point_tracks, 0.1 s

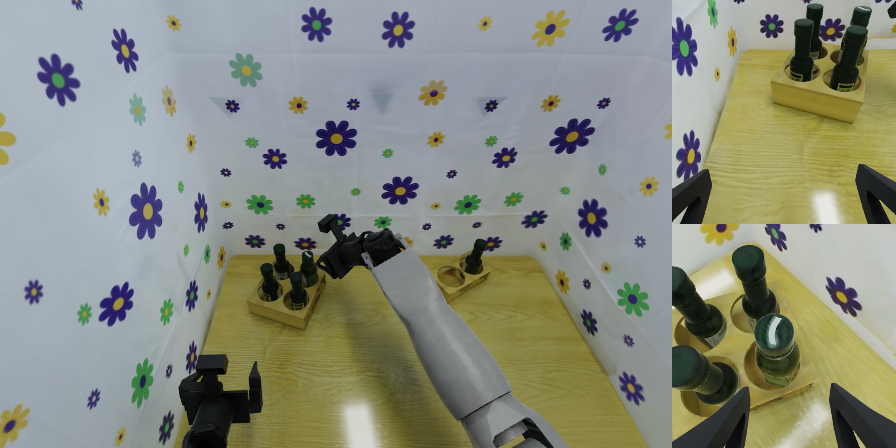R -26 88 852, -60 16 78, 63 -51 59, 49. L -202 279 637, -5 -32 95, 100 -1 5, 89. Base. Camera 808, 0 -74 -67
0: (356.2, 253.8, 0.758)
1: (317.1, 266.0, 0.832)
2: (334.5, 250.6, 0.872)
10: (211.9, 425.5, 0.524)
11: (259.8, 368.7, 0.640)
12: (202.1, 370.3, 0.635)
base: (0.000, 0.000, 0.000)

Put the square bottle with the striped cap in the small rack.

0: (354.3, 253.7, 0.759)
1: (315.4, 266.2, 0.833)
2: (332.9, 250.6, 0.873)
10: (211.9, 425.4, 0.524)
11: (259.8, 368.7, 0.640)
12: (202.1, 370.3, 0.635)
